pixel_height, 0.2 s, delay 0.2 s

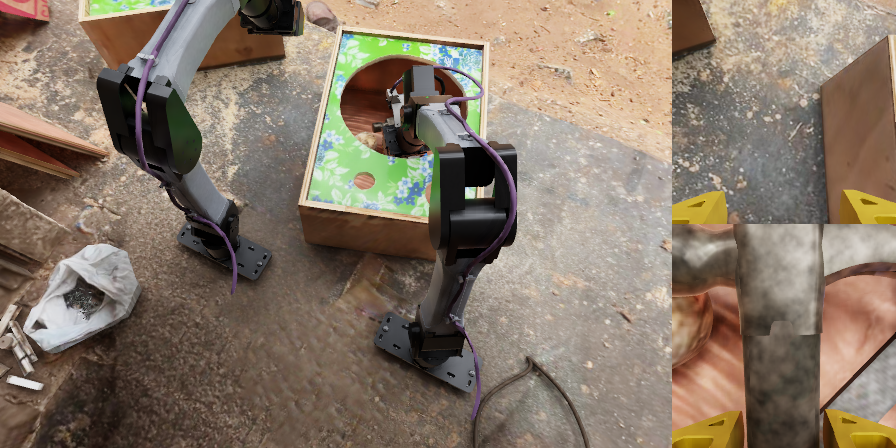R 137 807 526, -10 94 34, 98 3 21, 26. L -103 603 665, 21 84 50, 97 -12 -19, 40. Camera 866, 0 92 39, 100 0 0

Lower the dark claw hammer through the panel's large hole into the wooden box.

R406138044490498500474 L283026263500500500499
